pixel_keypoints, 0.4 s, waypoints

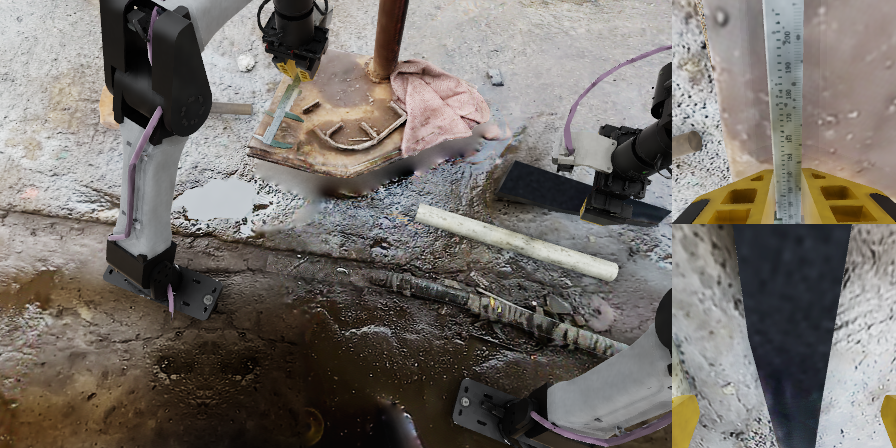R 424 -66 656, 2 24 97, 31 -92 22, 94. L -65 -265 703, -3 37 93, 94 31 -10, 13. Camera 708, -1 -28 -96

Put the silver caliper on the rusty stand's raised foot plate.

R809395500750489499761392500 L460194514468283512458279510
